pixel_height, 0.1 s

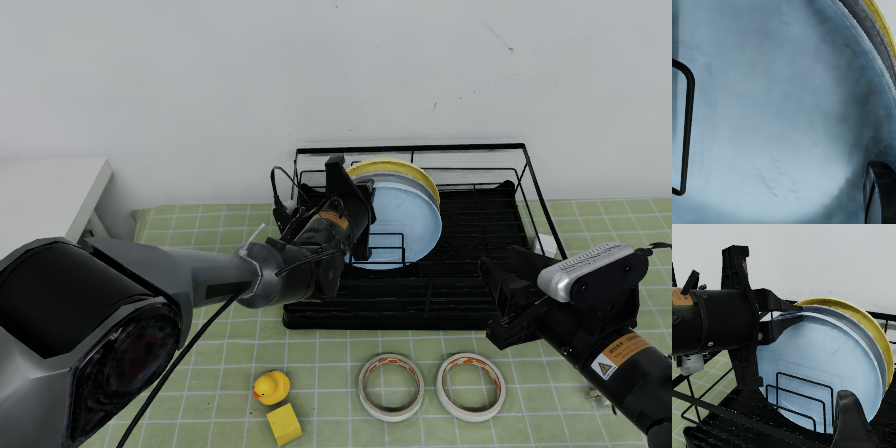R 155 413 307, -45 18 87, 89 8 45, 30. L 18 476 492, 34 31 89, -23 -89 40, 4. Camera 669, -4 74 67, 100 5 0

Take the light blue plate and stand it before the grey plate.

R502263257500500500501 L365191191499500500496
